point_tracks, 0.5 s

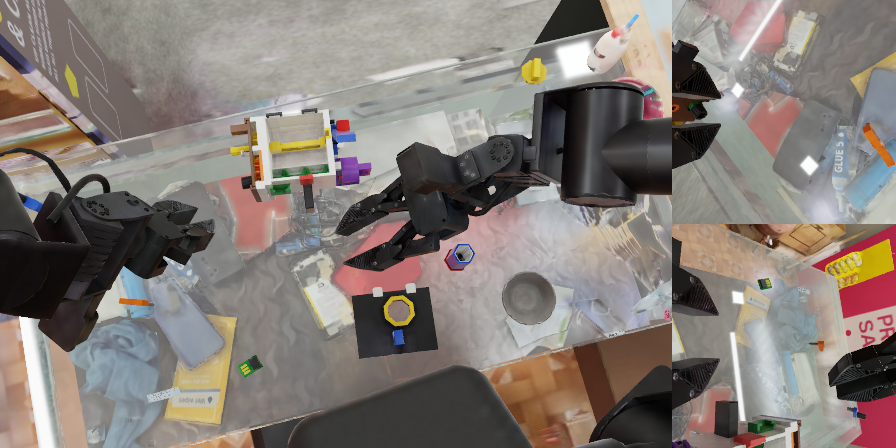R 20 29 882, -74 40 54, -24 -91 35, 39. L -180 -2 858, 26 -11 96, -80 -58 15, 22. Camera 961, 0 -20 -98
0: (425.0, 208.6, 0.817)
1: (356.6, 267.0, 0.871)
2: (345.7, 225.8, 0.892)
10: (146.4, 234.6, 0.743)
11: (183.5, 213.3, 0.861)
12: (208.9, 232.4, 0.855)

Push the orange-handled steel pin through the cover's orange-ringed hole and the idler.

0: (425.0, 208.6, 0.817)
1: (356.7, 267.0, 0.871)
2: (345.7, 225.8, 0.892)
10: (103.3, 255.1, 0.754)
11: (160.4, 235.5, 0.869)
12: (176.5, 262.9, 0.861)
